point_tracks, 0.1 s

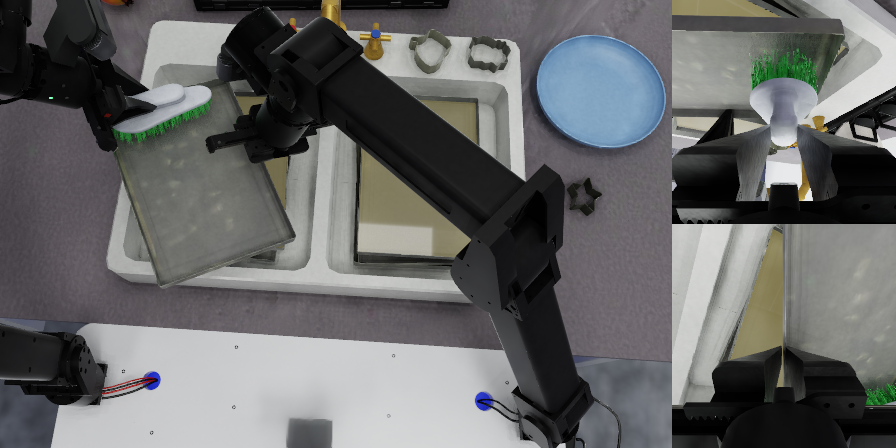R -99 -91 757, -36 28 89, -86 26 -43, 4. L -237 -152 704, 56 2 83, -42 -86 30, 23. Camera 816, 1 -31 -95
0: (287.3, 114.4, 0.650)
1: (269.6, 153.2, 0.762)
2: (252.7, 156.9, 0.752)
10: (47.2, 77.4, 0.605)
11: (137.3, 86.2, 0.710)
12: (148.4, 114.1, 0.697)

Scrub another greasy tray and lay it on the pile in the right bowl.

0: (292.5, 116.9, 0.660)
1: (268.6, 157.3, 0.768)
2: (254.8, 159.5, 0.759)
10: (39.5, 72.0, 0.587)
11: (138.1, 83.5, 0.686)
12: (144.9, 95.2, 0.679)
